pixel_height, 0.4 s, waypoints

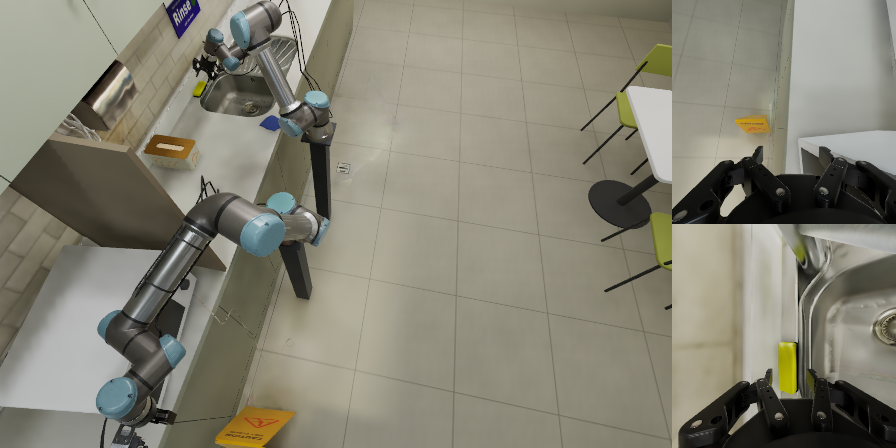R -751 1211 1614, -52 85 10, 83 53 -16, 58. L -531 1093 -33, -19 97 -15, -98 -17 14, 88. Camera 1293, 0 87 49, 100 0 0

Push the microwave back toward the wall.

R203078082500500500499 L150418197500500500500
